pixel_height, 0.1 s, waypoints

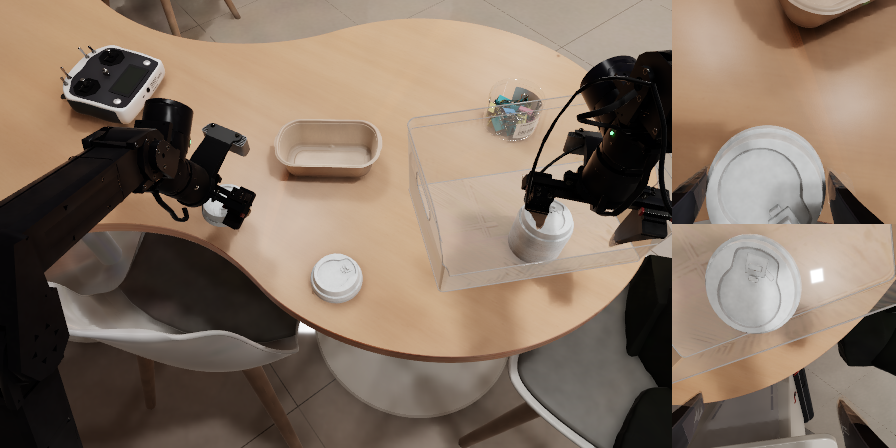R 287 553 357, 0 100 1, 96 0 -28, 87. L -208 641 484, 24 90 37, 85 -2 -52, 79. Camera 699, -4 83 56, 100 5 0

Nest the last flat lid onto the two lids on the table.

R578230146500500499501 L248218058502505500486
